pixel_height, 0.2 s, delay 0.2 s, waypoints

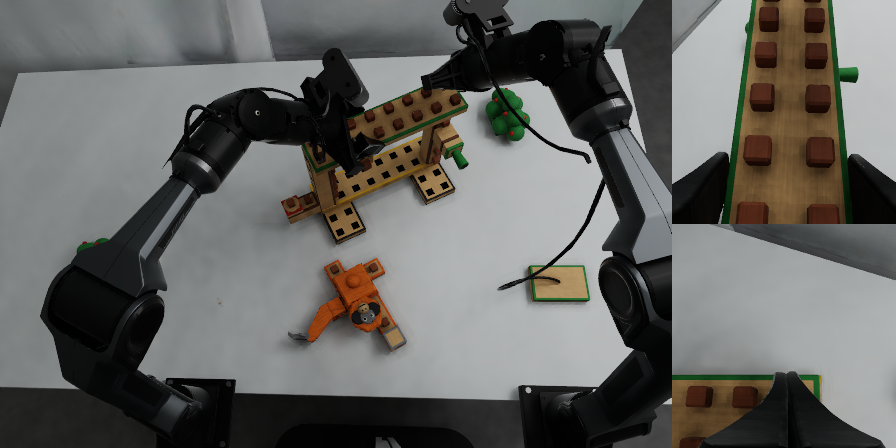R 123 587 471, -40 76 50, 89 20 41, 0. L -4 620 401, 66 69 30, 41 0 -91, 63. Camera 869, -7 93 37, 100 8 0

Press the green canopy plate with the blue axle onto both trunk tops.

R447070284500501500500 L364129249500500500459
